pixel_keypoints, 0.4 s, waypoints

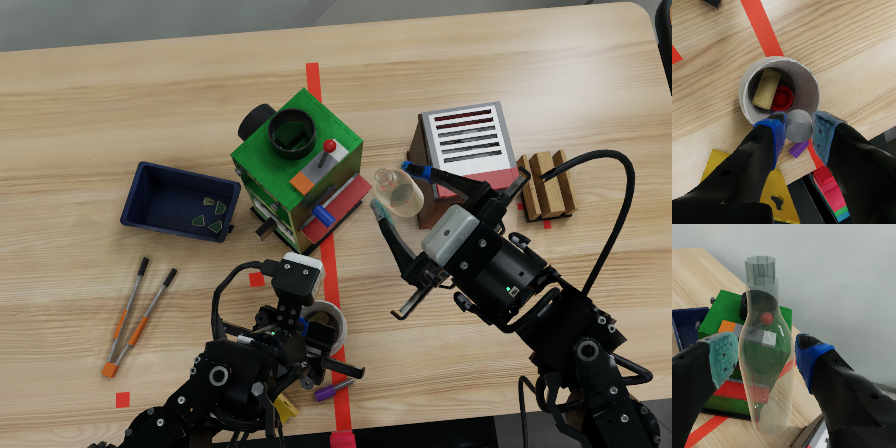R 52 -34 538, -69 -63 34, 64 -76 -11, 36. L -25 125 690, 30 -4 95, 93 25 -28, 17. Camera 813, 0 -26 -96

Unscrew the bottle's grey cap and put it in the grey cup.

R643491427525367412542341425 L437697504486664507470656500
